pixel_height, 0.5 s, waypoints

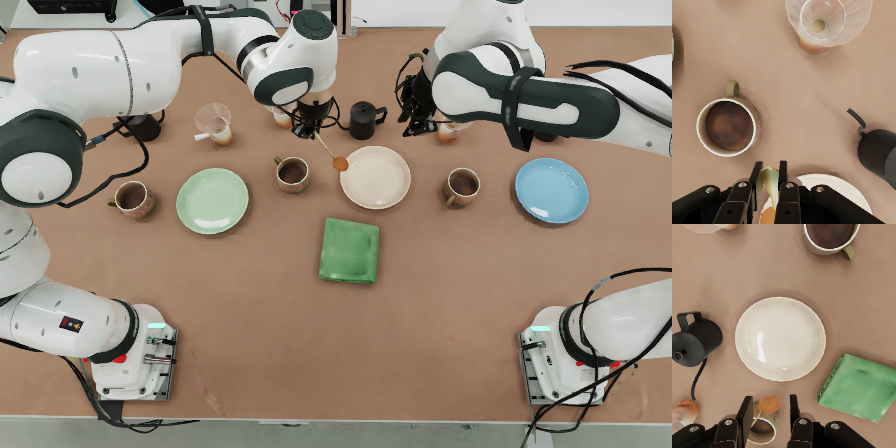R 148 764 517, -24 97 0, 23 6 -97, 34. L -65 860 565, -7 100 7, 62 -1 79, 17. Camera 1041, -1 94 35, 100 1 0

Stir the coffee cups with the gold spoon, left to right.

R365150184492526506501 L340156152484426459483
